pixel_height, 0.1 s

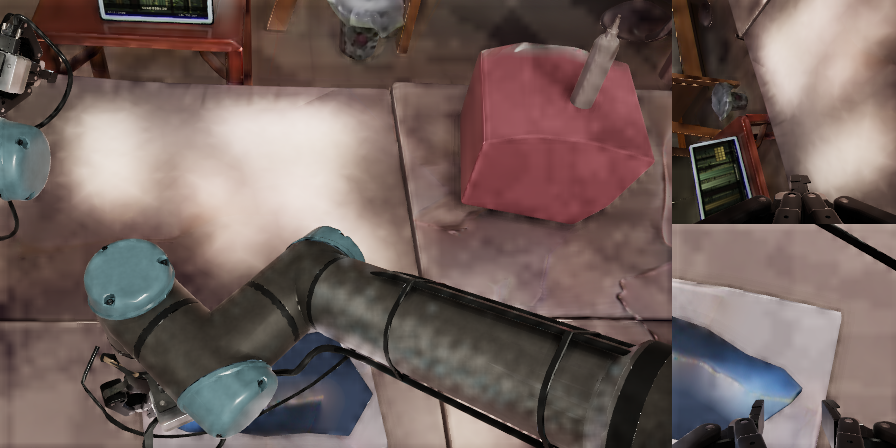R -131 772 271, 1 100 0, -89 1 -45, 50. L -340 570 646, 26 71 65, -26 70 -66, 0. Camera 868, 9 80 59, 99 -11 0

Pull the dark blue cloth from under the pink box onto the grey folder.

R197366175500500500499 L045074298500500500501
